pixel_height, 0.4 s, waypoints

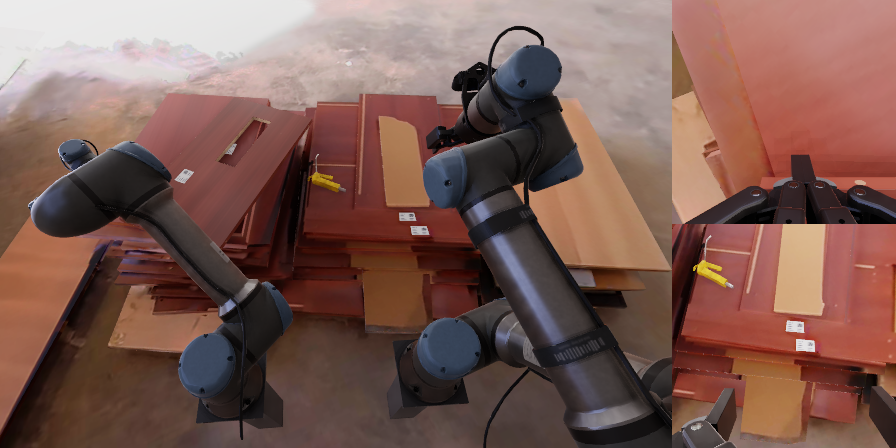R 254 559 591, -3 89 46, 100 -1 9, 88. L -793 1023 775, -7 100 2, 39 0 92, 0. Camera 1201, -1 82 57, 100 2 0

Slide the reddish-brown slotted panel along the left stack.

L124213177500498499499
